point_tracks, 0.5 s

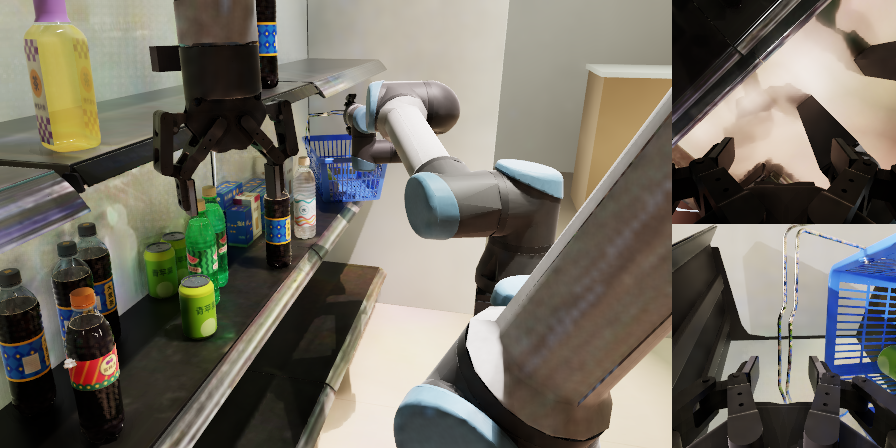R 40 -378 1920, -18 -25 95, 1 97 26, 45. L -107 -25 587, 4 95 31, 84 -20 51, 85. Camera 584, 0 -94 -34
0: (355.0, 115.6, 1.806)
1: (347.6, 103.4, 1.912)
2: (347.7, 122.8, 1.929)
10: (222.5, 82.0, 0.549)
11: (278.6, 191.6, 0.614)
12: (184.9, 209.6, 0.560)

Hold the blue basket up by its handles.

0: (352.6, 115.3, 1.838)
1: (345.2, 103.3, 1.944)
2: (345.4, 122.2, 1.961)
